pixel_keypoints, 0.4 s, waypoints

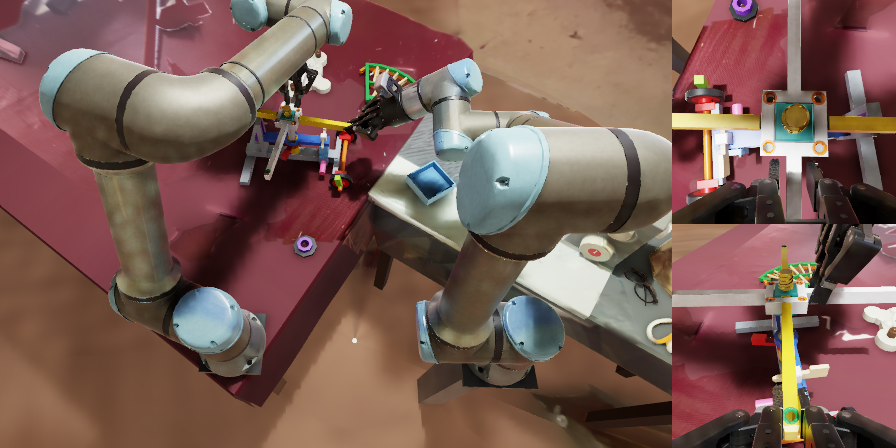R 39 -241 1025, -73 15 67, 24 -86 45, 13. L -111 -316 1061, -1 68 74, -97 -17 14, 25. Camera 975, -1 -47 -88

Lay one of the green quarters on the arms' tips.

R555332500515360503516351497 L452223469446294472466298471
